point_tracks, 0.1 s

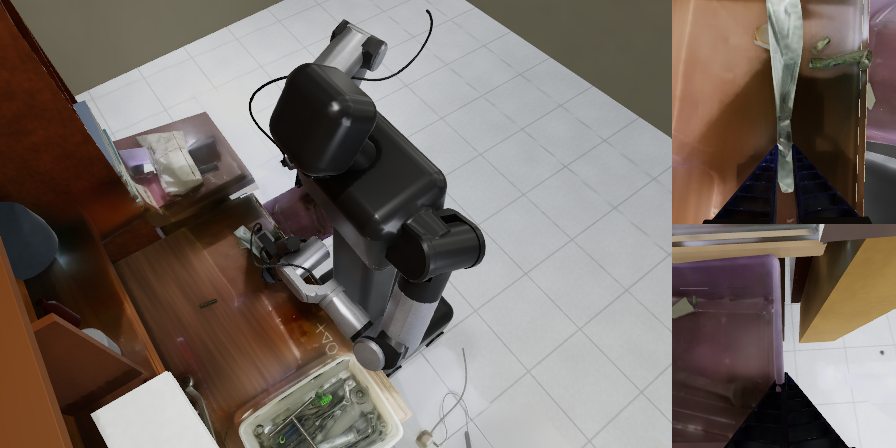R -133 -125 1534, -50 68 53, -54 -73 42, 2. L -183 127 1334, -39 9 92, 74 -56 37, 16. Camera 1239, 0 -50 -86
0: (313.4, 159.9, 1.470)
1: (298.1, 189.1, 1.529)
2: (294.8, 184.6, 1.539)
10: (285.4, 267.4, 1.224)
11: (278.4, 263.9, 1.341)
12: (268.8, 271.2, 1.327)

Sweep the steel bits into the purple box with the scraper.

0: (312.5, 160.2, 1.469)
1: (296.8, 189.2, 1.528)
2: (293.8, 185.0, 1.536)
10: (288.2, 264.0, 1.230)
11: (280.5, 261.9, 1.345)
12: (274.7, 265.5, 1.338)
